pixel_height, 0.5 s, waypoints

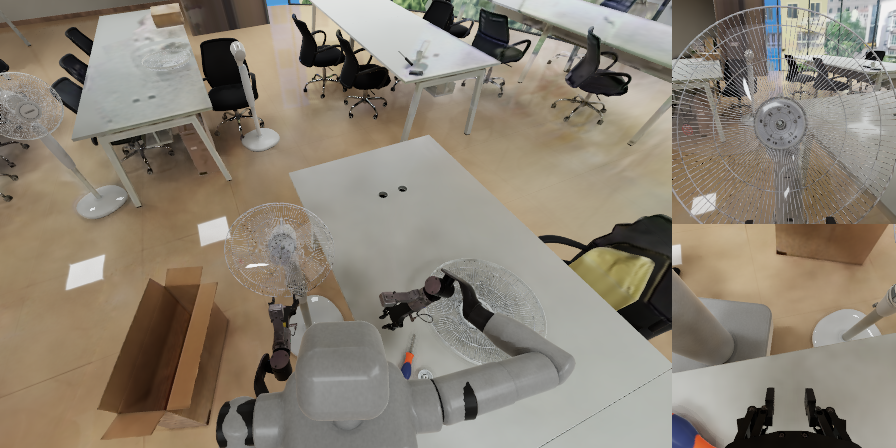R 143 1060 429, -63 77 -11, -18 0 98, 29. L -230 1033 506, -11 21 97, 99 0 11, 71. Camera 1189, -3 76 65, 100 3 0

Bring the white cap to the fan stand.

R417355080505487485525 L284300156500500500500
